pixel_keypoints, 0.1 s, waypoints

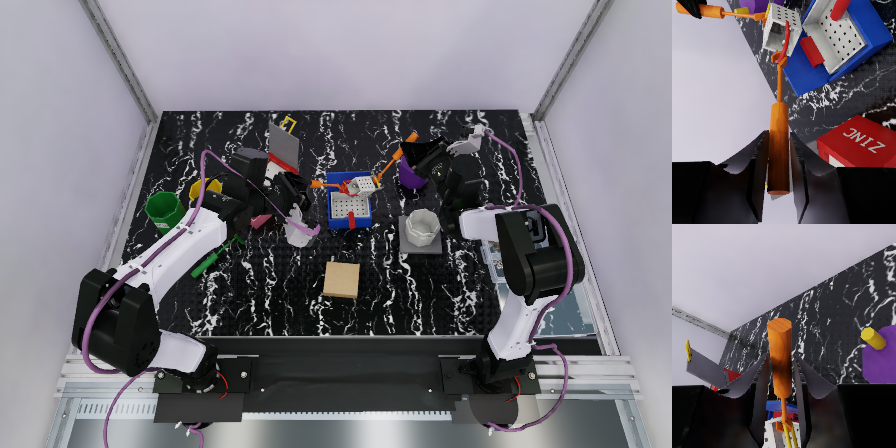R 172 -182 1001, -33 -81 49, 65 18 74, 16. L -66 -81 920, 72 -8 68, -44 71 55, 16. Camera 952, -1 -51 -86

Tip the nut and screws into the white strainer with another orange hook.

R596442505572383510576386498 L426451519470453512474444521
